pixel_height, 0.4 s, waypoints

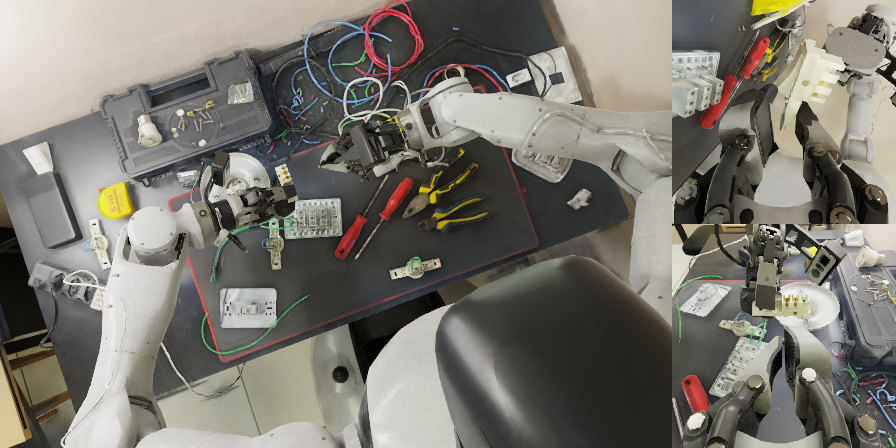R -22 945 162, -92 19 -34, -35 -1 94, 2. L -88 974 112, 87 34 35, 20 -90 38, 13. Camera 1110, 0 100 6, 100 0 0

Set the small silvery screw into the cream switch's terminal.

R324164163499500502498 L297192131499500502487
